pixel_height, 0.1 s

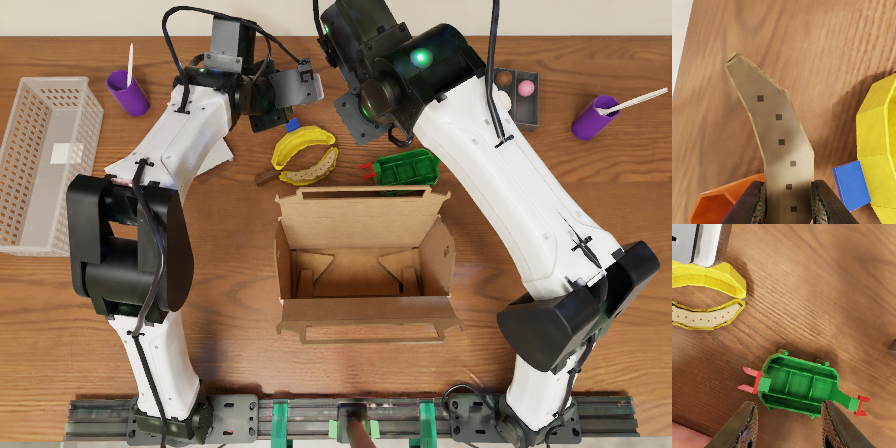R 56 539 359, -3 89 46, 84 -23 50, 31. L -81 670 466, 39 78 49, 23 43 -87, 23. Camera 788, 1 94 33, 100 -1 0

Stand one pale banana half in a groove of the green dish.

R373109249500500500499 L283079161525518497477
